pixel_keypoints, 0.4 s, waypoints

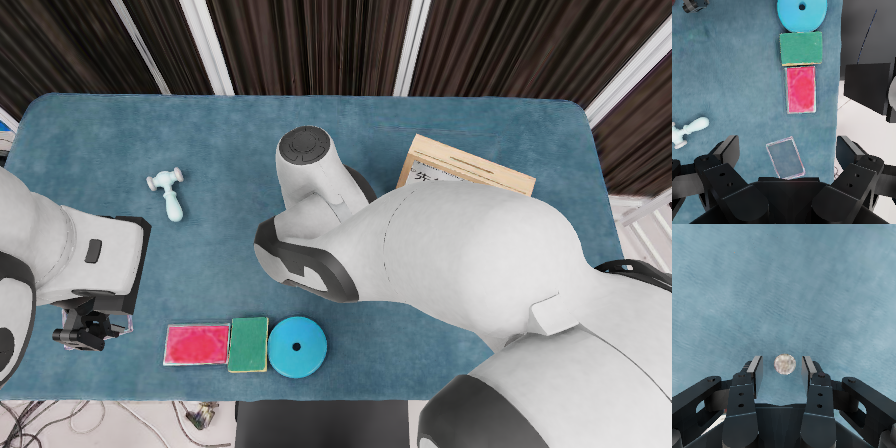R -46 16 845, -1 37 93, -92 37 -16, 36. L -272 87 521, -4 36 93, -3 93 -36, 85. Camera 837, 1 -37 -93

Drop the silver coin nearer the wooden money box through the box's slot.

R474484539490509534463525534
